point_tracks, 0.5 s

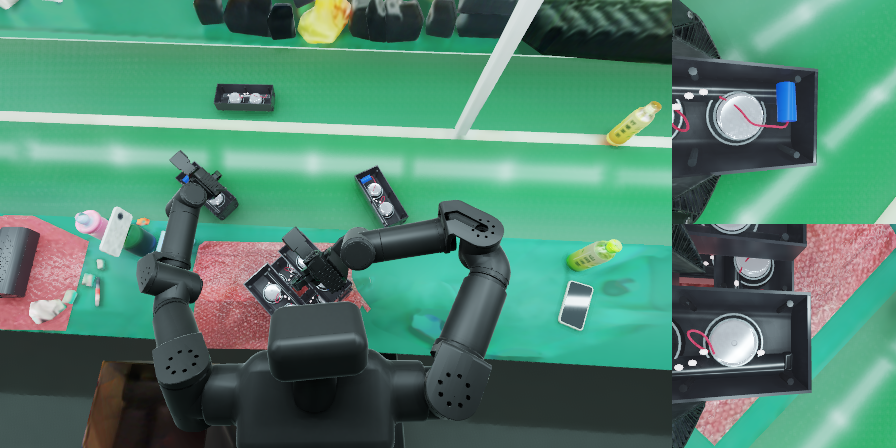R -70 123 1104, -22 8 97, 73 -65 22, 105. L -468 -128 1342, -34 -4 94, 66 -72 21, 92. Camera 1244, -2 -34 -94
0: (319.6, 267.2, 0.987)
1: (296.1, 280.7, 1.090)
2: (327.8, 251.8, 1.118)
10: (205.0, 186.0, 1.229)
11: (216.1, 177.0, 1.354)
12: (192.8, 199.0, 1.330)

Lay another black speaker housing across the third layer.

0: (318.5, 263.4, 0.945)
1: (293.9, 278.3, 1.047)
2: (327.6, 247.6, 1.076)
10: (202.1, 182.1, 1.186)
11: (209.4, 177.4, 1.306)
12: (194.2, 191.7, 1.291)
